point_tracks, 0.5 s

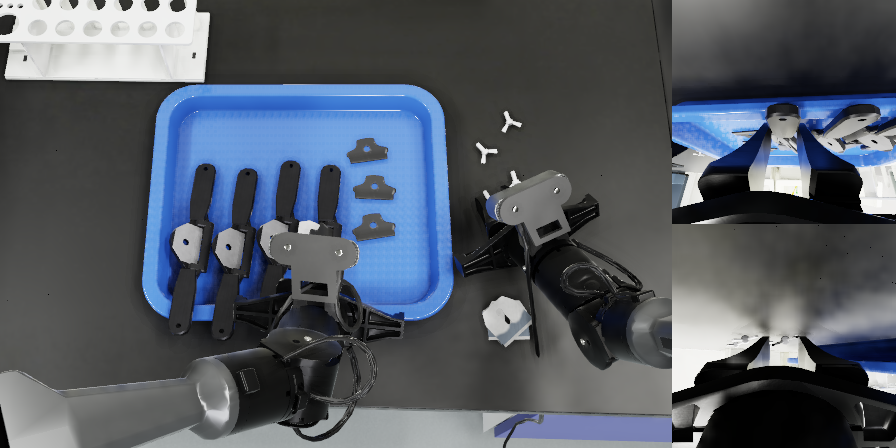R 182 -23 896, -32 -53 78, -91 40 -10, 25. L -19 69 835, 8 -30 95, -99 -9 5, 23. Camera 846, 0 -35 -94
0: (553.0, 263.9, 0.802)
1: (514.2, 195.5, 0.899)
2: (478.4, 211.3, 0.894)
10: (305.4, 339.4, 0.721)
11: (297.9, 287.7, 0.836)
12: (338.8, 291.5, 0.834)

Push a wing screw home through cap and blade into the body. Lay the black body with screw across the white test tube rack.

0: (552.6, 264.4, 0.802)
1: (509.0, 198.6, 0.899)
2: (483.4, 209.8, 0.895)
10: (305.4, 339.5, 0.721)
11: (308.9, 288.7, 0.835)
12: (327.8, 290.4, 0.834)
